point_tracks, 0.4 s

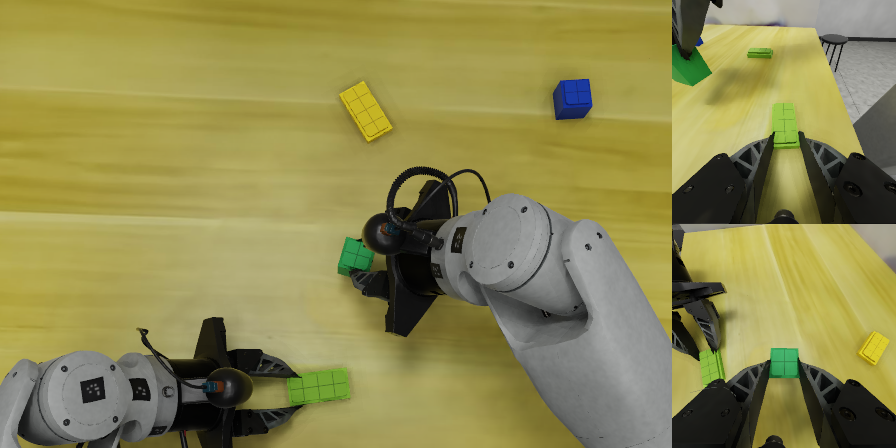R 21 34 1021, -55 3 84, 28 -93 22, 31. L -43 172 1054, 76 7 64, 10 97 -22, 31. Camera 1078, 0 -22 -98
0: (431.8, 256.8, 0.921)
1: (350.2, 281.4, 1.016)
2: (364.1, 233.6, 1.027)
10: (197.1, 394.0, 0.977)
11: (297.3, 414.3, 1.049)
12: (293.0, 364.8, 1.060)

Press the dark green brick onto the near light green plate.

0: (447.1, 290.6, 0.914)
1: (365.7, 312.6, 1.009)
2: (372.2, 275.1, 1.017)
10: (197.0, 394.1, 0.977)
11: (296.7, 408.6, 1.050)
12: (293.4, 370.8, 1.059)
